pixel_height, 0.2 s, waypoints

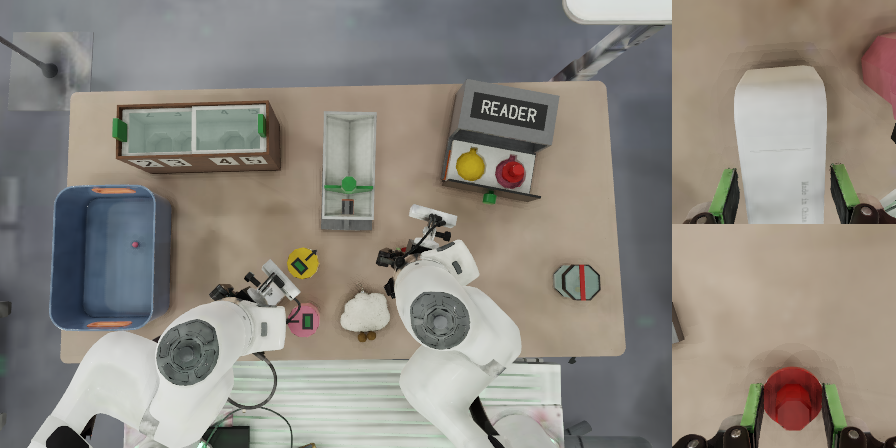R 138 804 -4, 6 97 22, 97 0 -26, 38. L -178 792 -111, -1 100 0, 71 0 -70, 61. Camera 845, -1 100 8, 100 1 0

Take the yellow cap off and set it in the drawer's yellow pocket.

R402258087502499500510 L246311106500501499501
